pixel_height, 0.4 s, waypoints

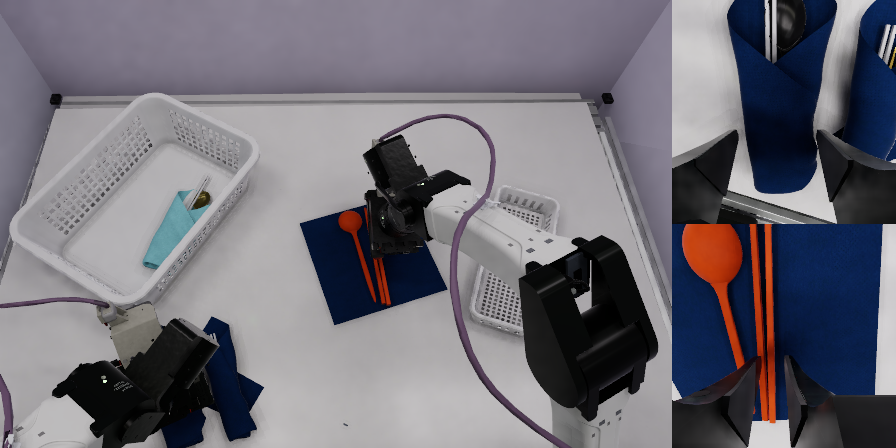R 85 781 406, -15 91 38, 99 11 13, 19. L -233 779 157, -21 89 41, 91 2 42, 68. Camera 813, 1 87 50, 100 -1 0

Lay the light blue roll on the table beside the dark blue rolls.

R431225116515525483517 L144330148501520494514
